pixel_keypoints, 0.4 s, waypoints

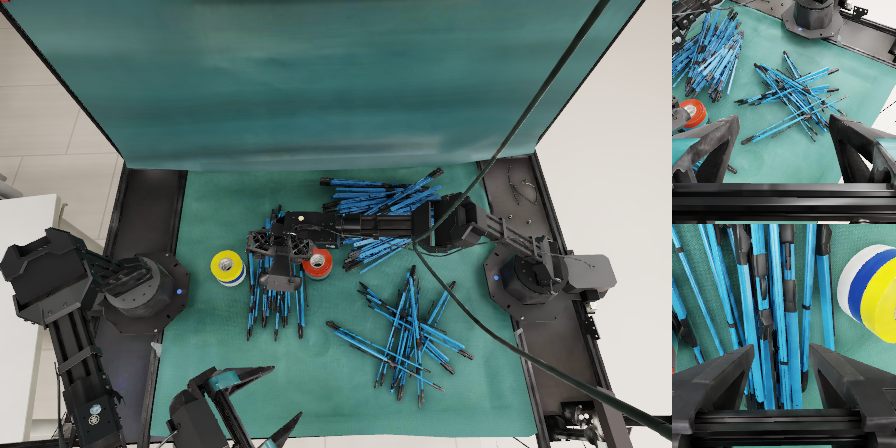R -154 82 977, -31 39 87, -95 -16 -27, 37. L -79 244 565, 74 -27 62, 58 73 -37, 70. Camera 980, 0 -43 -90

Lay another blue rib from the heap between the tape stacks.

R458543451464569459439556467 L367830500463798499429711501
